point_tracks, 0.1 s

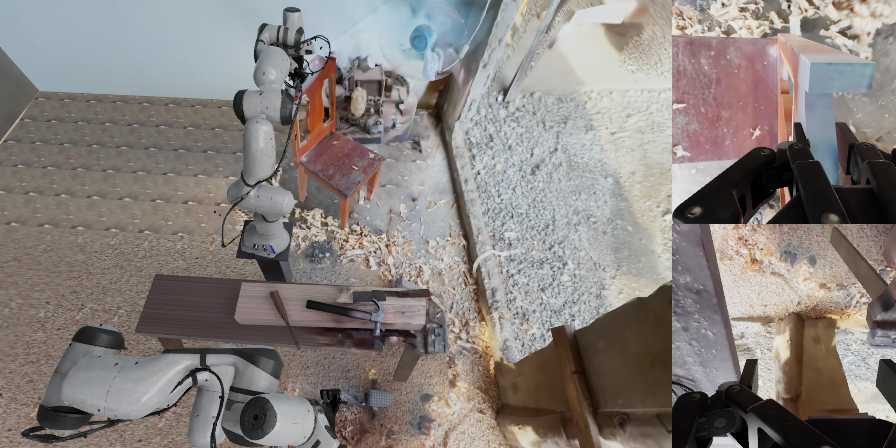R 19 508 854, 47 47 74, 5 -86 51, 89. L -188 -670 1629, -4 53 85, -77 -55 31, 27. Camera 1391, 0 -51 -86
0: (319.6, 422.3, 0.765)
1: (342.8, 449.7, 0.826)
2: (344.3, 399.9, 0.882)
10: (295.7, 62.2, 1.527)
11: (293.6, 83.4, 1.636)
12: (300.8, 87.5, 1.622)

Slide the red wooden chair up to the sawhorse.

10: (297.6, 63.3, 1.468)
11: (298.3, 86.3, 1.573)
12: (301.8, 87.9, 1.568)
